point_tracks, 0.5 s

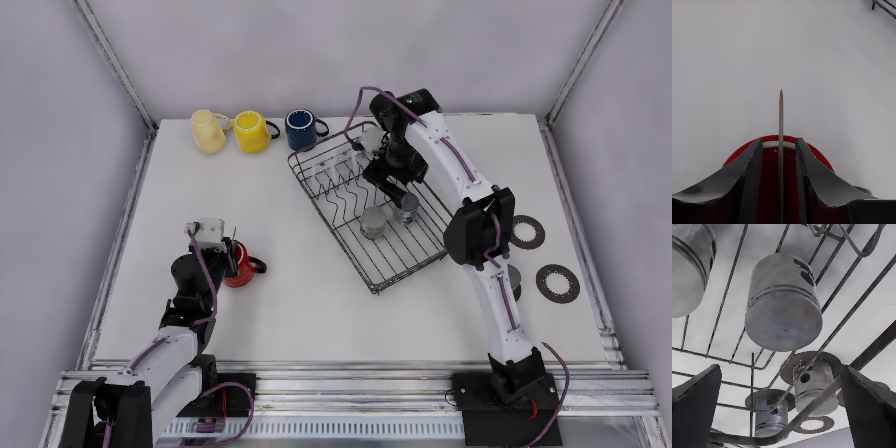R 161 -75 989, 0 45 89, 60 -72 36, 76. L -237 41 970, 12 -72 69, 99 8 -9, 19. Camera 954, -3 -51 -86
0: (415.9, 160.0, 0.881)
1: (395.5, 205.6, 0.971)
2: (418.3, 176.3, 1.006)
10: (212.1, 286.9, 0.887)
11: (237.6, 243.4, 0.968)
12: (220.5, 242.0, 0.971)

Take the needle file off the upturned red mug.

0: (415.8, 160.0, 0.881)
1: (395.4, 205.7, 0.971)
2: (418.3, 176.3, 1.006)
10: (212.9, 288.7, 0.892)
11: (238.1, 246.0, 0.975)
12: (221.6, 244.6, 0.978)
